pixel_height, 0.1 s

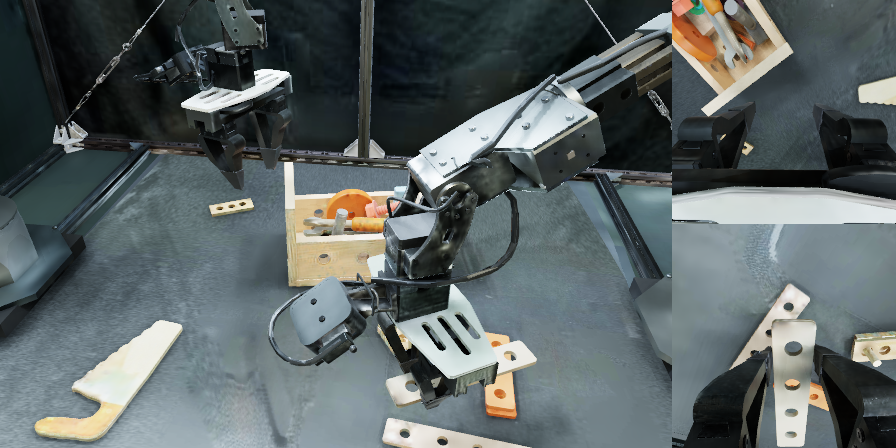R 79 406 337, 1 100 0, -34 0 94, 29. L -104 319 601, 2 100 -1, -51 0 -86, 57. Camera 480, 0 55 83, 100 0 0

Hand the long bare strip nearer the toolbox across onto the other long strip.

R453394070499547500487 L241173124500463501501
